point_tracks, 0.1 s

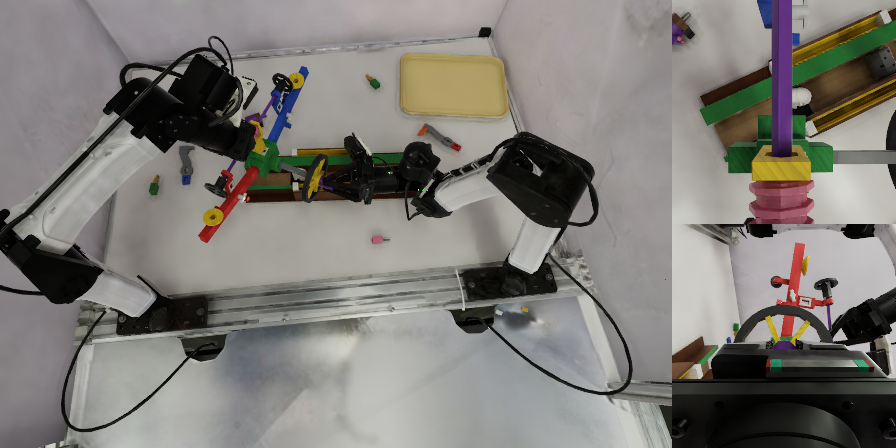R -15 -84 780, -100 8 -3, 0 -40 -92, 21. L -171 -156 722, 26 -4 96, 91 34 -23, 18. Camera 885, -2 -36 -93
0: (386.0, 179.8, 0.784)
1: (329.2, 188.7, 0.799)
2: (328.9, 179.1, 0.762)
10: (211.6, 130.7, 0.607)
11: (256.0, 146.2, 0.718)
12: (239.5, 140.5, 0.727)

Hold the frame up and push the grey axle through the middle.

0: (384.8, 180.3, 0.785)
1: (328.3, 187.8, 0.795)
2: (327.8, 183.6, 0.777)
10: (210.1, 130.5, 0.608)
11: (248.8, 144.6, 0.723)
12: (239.9, 141.5, 0.727)
